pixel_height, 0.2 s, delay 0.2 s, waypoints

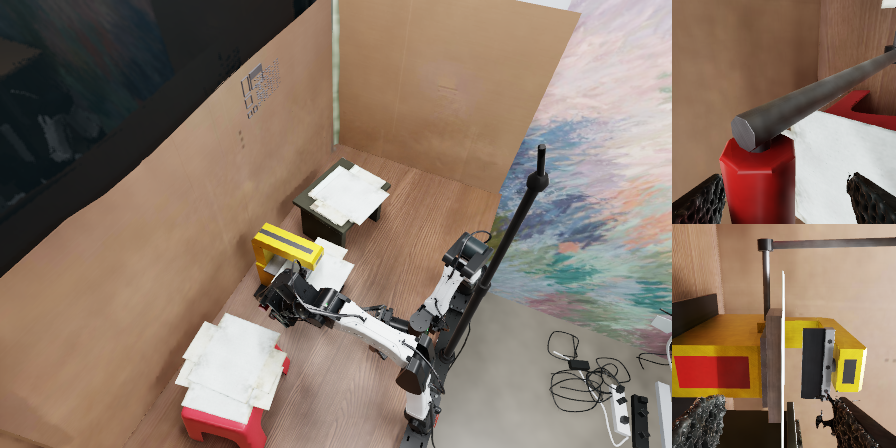R 79 1185 563, -94 0 33, 0 -100 0, 54. L -183 1029 520, -68 65 34, 58 76 -30, 63. Camera 1367, 0 79 61, 100 0 0

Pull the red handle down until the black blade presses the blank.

R360316180500499500500 L264301336503499502465
